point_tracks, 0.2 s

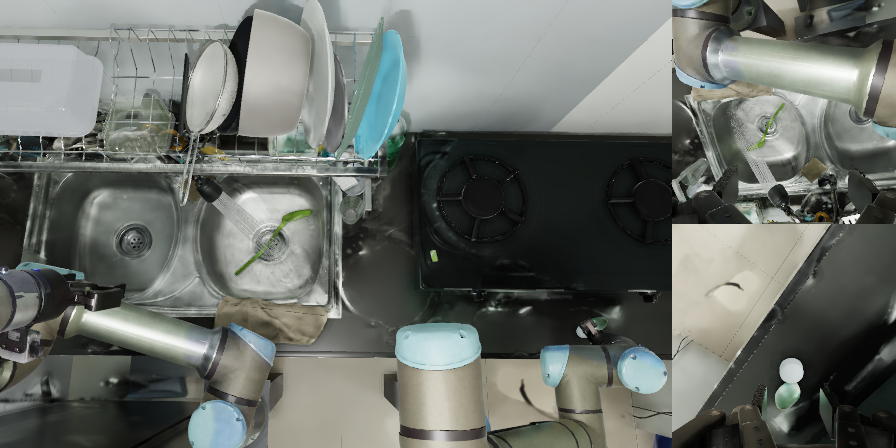R 608 272 1168, 24 5 97, -57 -81 18, 46. L -395 101 828, 16 1 99, -97 -19 16, 87. Camera 1295, 2 -23 -97
0: (610.5, 350.4, 1.051)
1: (604.8, 352.2, 1.162)
2: (586.2, 328.2, 1.173)
10: (45.3, 294.1, 0.710)
11: (69.9, 278.2, 0.837)
12: (127.6, 291.5, 0.820)

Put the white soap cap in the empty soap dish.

0: (609.9, 350.0, 1.053)
1: (604.5, 351.8, 1.164)
2: (585.7, 327.7, 1.175)
10: (45.5, 294.0, 0.710)
11: (69.9, 278.2, 0.837)
12: (127.7, 291.5, 0.820)
